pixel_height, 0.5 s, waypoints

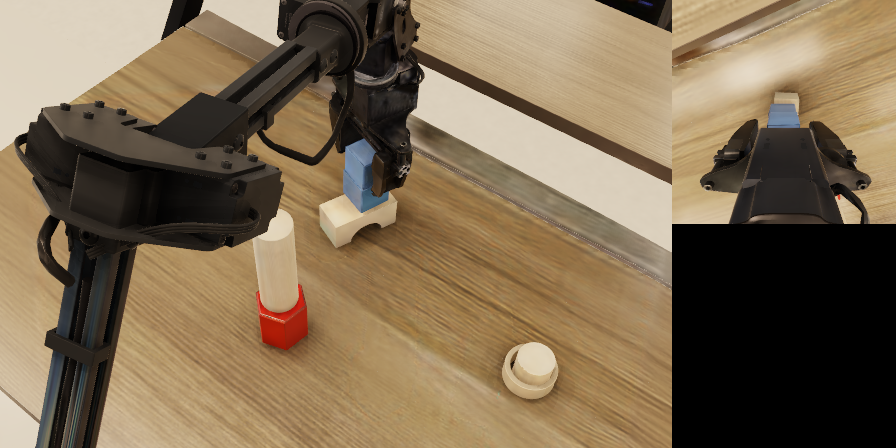R 26 504 477, 1 100 1, 52 0 -85, 49. Camera 585, 0 78 63, 100 0 0

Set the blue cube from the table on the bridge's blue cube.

R370123121501500498502
